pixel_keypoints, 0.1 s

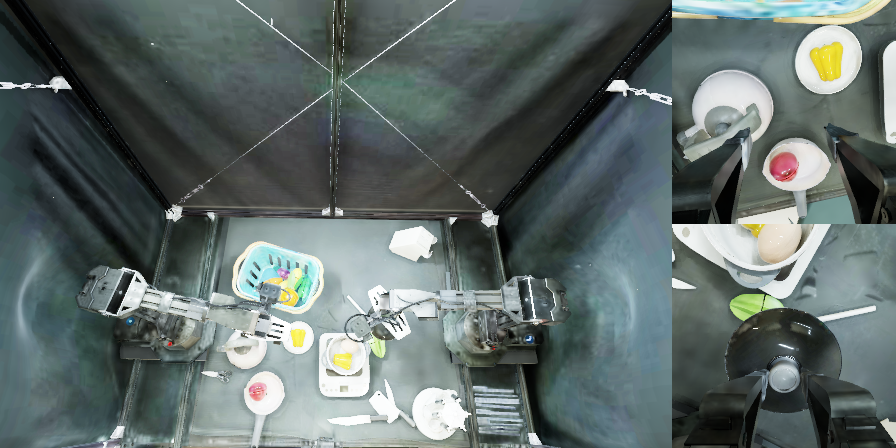R 150 280 1089, -1 44 90, -49 -78 38, 27. L -195 306 1036, 0 35 93, 98 19 -7, 57. Camera 1242, 3 -44 -90

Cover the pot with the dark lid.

R540647479539665484533654477 L423657500443667501419659500
